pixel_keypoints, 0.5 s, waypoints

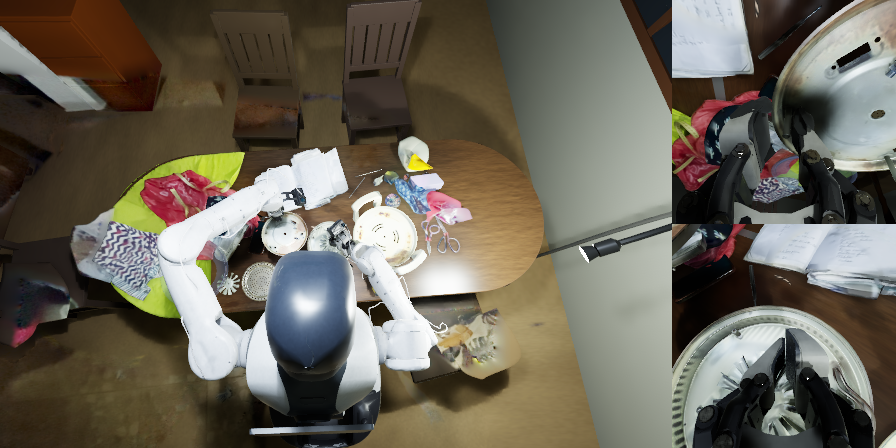R -36 31 1265, -70 -45 55, 69 -62 37, 0. L -236 -40 1204, -4 24 97, 32 92 -22, 16. Camera 1324, 1 -31 -95

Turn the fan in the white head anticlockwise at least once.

R521544501499525502502520502 L438472500443489502442483499
